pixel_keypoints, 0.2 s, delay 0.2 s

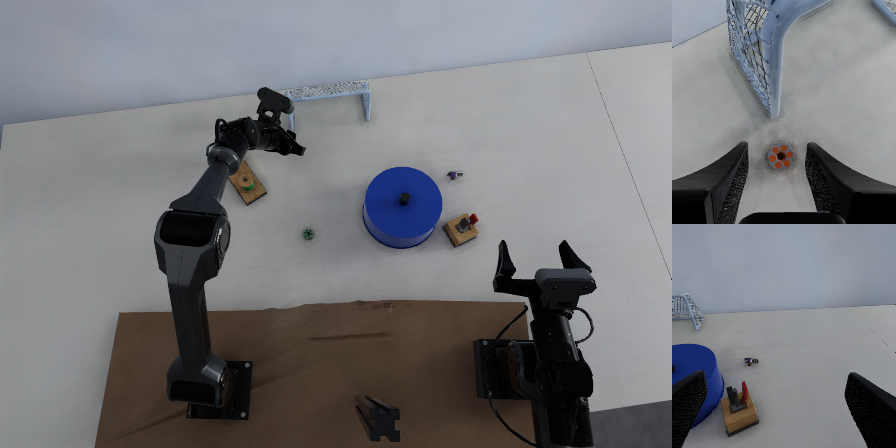R 349 44 805, 1 -82 57, 100 1 0, 100. L -125 -206 1077, 26 -17 95, 88 44 -16, 43. Camera 991, -1 -33 -95

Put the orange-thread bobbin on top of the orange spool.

R714632500 L428373516459382515440368514
